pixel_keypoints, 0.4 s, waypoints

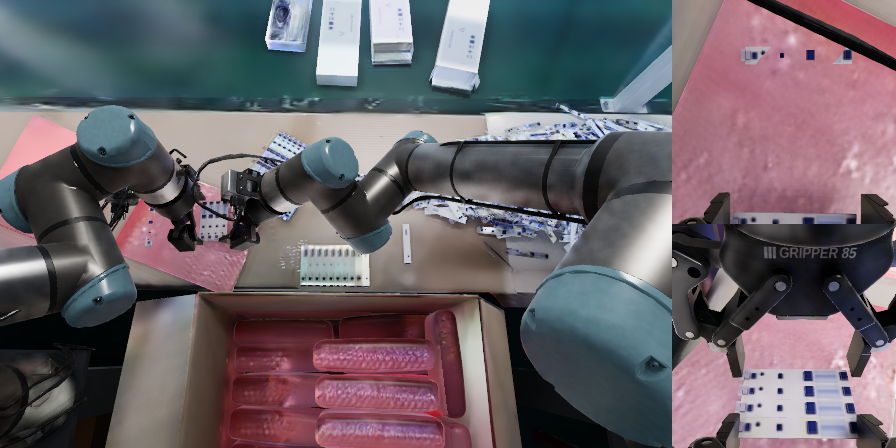R -218 -8 756, -70 27 66, -5 -94 33, 80. L -269 -6 755, 0 33 94, -6 -94 33, 87. Camera 745, -1 -33 -94

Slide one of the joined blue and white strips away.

R425467501389527503391463498 L342459502368456503365537500
